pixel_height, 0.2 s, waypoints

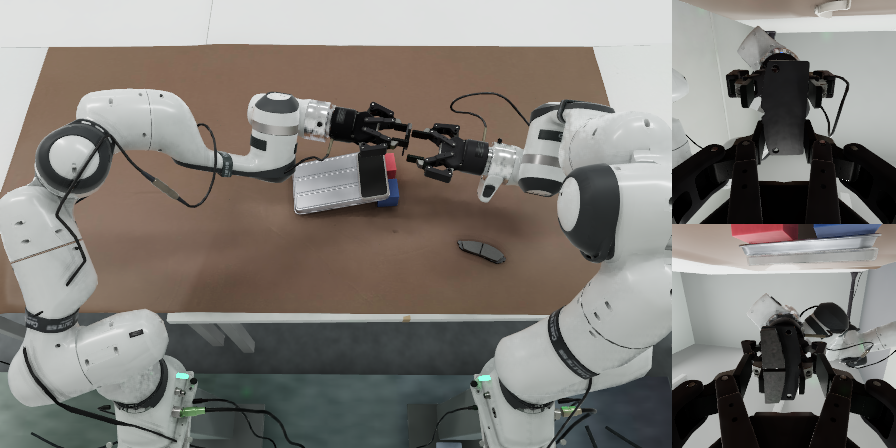R 164 930 633, -97 0 23, -23 0 -97, 65. L 144 900 640, 98 0 -21, 21 0 98, 39. Camera 1092, -1 90 43, 100 1 0

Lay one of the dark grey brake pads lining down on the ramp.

R439159152525491480501 L372144162503493544462
